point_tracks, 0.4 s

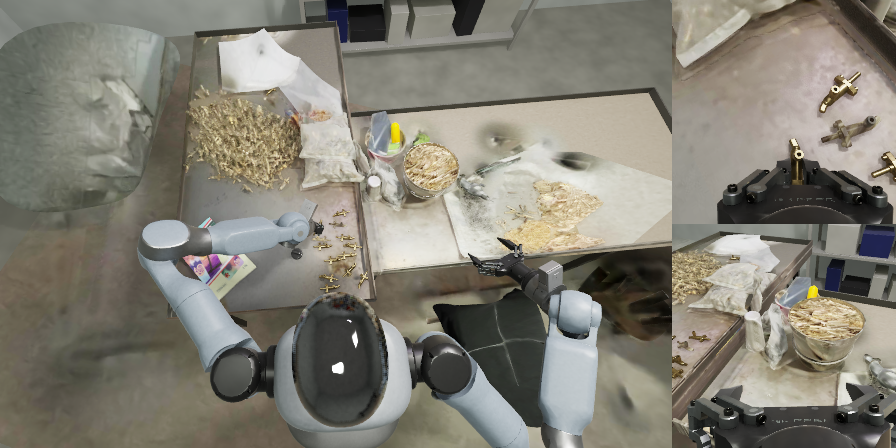R 436 65 1001, -36 -46 81, 89 -43 15, 103. L -66 5 1295, 21 -2 98, 89 42 -18, 13. Camera 1219, -1 -37 -93
0: (514.2, 268.5, 0.904)
1: (465.1, 254.9, 0.992)
2: (499.1, 236.6, 1.011)
10: (309.9, 226.0, 1.178)
11: (322.5, 227.1, 1.292)
12: (315.1, 223.6, 1.298)

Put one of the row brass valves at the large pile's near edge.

10: (309.5, 225.9, 1.178)
11: (320.5, 226.2, 1.294)
12: (315.9, 224.0, 1.297)
